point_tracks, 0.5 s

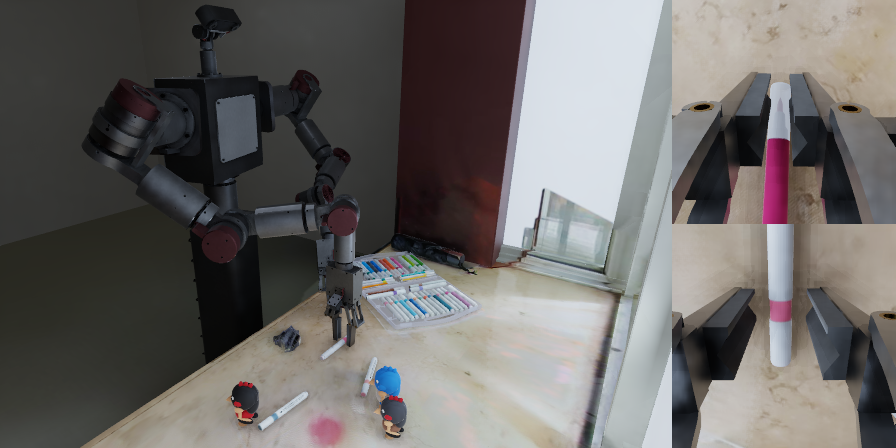R 20 290 1157, 0 94 34, -80 -21 57, 30. L -3 240 1271, 8 95 -31, -99 5 -12, 11. Camera 687, 0 -94 -34
0: (344.2, 295.9, 1.115)
1: (351.9, 340.8, 1.142)
2: (336.2, 334.0, 1.171)
10: (331.7, 267.4, 1.308)
11: (329.6, 309.5, 1.269)
12: (340.4, 308.7, 1.273)

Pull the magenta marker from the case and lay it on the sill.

0: (344.4, 297.1, 1.116)
1: (351.9, 341.8, 1.143)
2: (336.2, 334.9, 1.172)
10: (331.6, 267.4, 1.308)
11: (331.5, 309.4, 1.270)
12: (338.5, 308.9, 1.272)
